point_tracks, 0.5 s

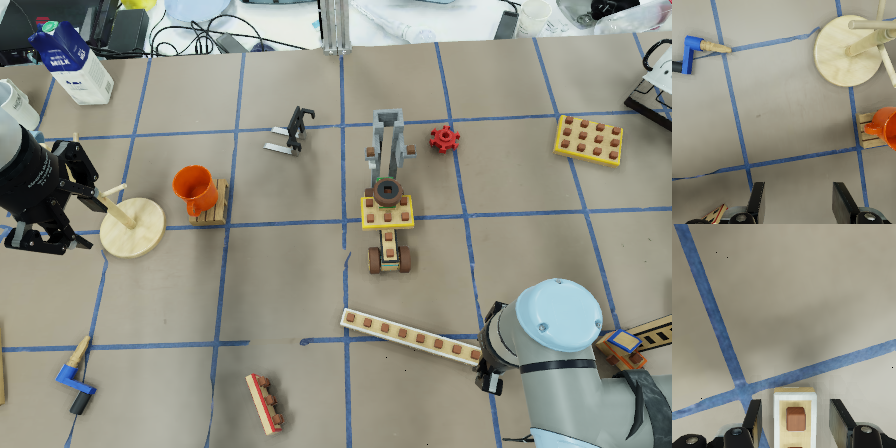R 247 221 728, 5 42 91, -29 87 -39, 49. L -320 1 561, 5 42 91, 15 -90 41, 49. Camera 802, -5 -42 -91
0: (504.6, 342.9, 0.619)
1: (486.0, 334.9, 0.741)
2: (479.4, 375.8, 0.714)
10: (24.0, 177.2, 0.452)
11: (99.3, 201.4, 0.575)
12: (78.9, 249.4, 0.547)

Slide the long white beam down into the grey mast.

0: (501.9, 344.0, 0.630)
1: (484.1, 336.2, 0.752)
2: (477.6, 376.3, 0.725)
10: (24.1, 177.3, 0.452)
11: (99.4, 201.4, 0.575)
12: (79.0, 249.6, 0.547)
